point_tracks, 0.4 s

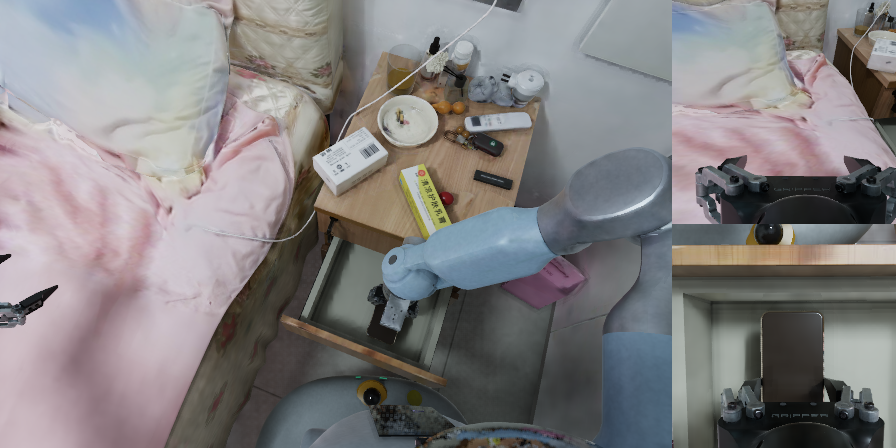R 128 203 1020, -1 40 92, -93 -33 14, 69. L -487 74 693, 42 -41 81, 86 46 -21, 104. Camera 807, 0 -38 -93
0: (396.8, 297.2, 0.910)
1: (407.7, 316.2, 1.014)
2: (372.1, 302.6, 1.026)
10: (-50.3, 312.9, 0.596)
11: (62.6, 288.4, 0.680)
12: (8.0, 251.7, 0.706)

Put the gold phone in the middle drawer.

0: (395.2, 300.6, 0.938)
1: (397.9, 316.0, 1.045)
2: (379.2, 308.6, 1.052)
